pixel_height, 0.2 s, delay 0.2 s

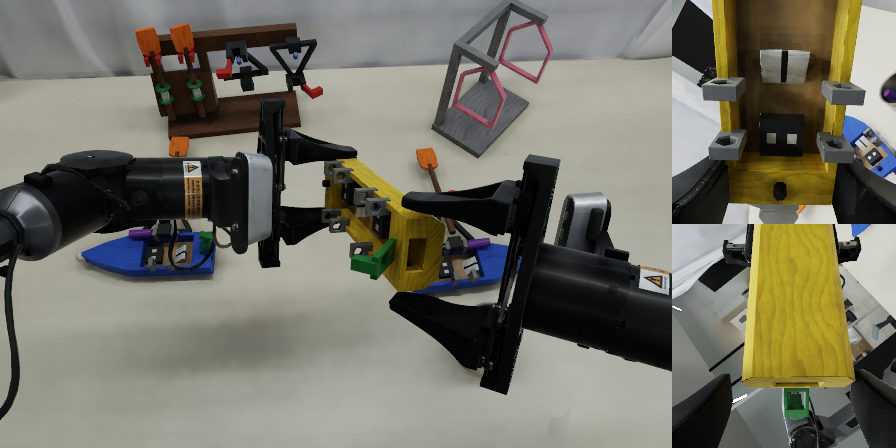R 64 342 183, -89 23 39, -6 80 -60, 74. L 10 448 319, 95 22 20, -5 79 -61, 58. Camera 713, 1 85 52, 100 -2 0

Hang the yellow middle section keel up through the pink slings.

R416253365500502499472 L338184265500500500488
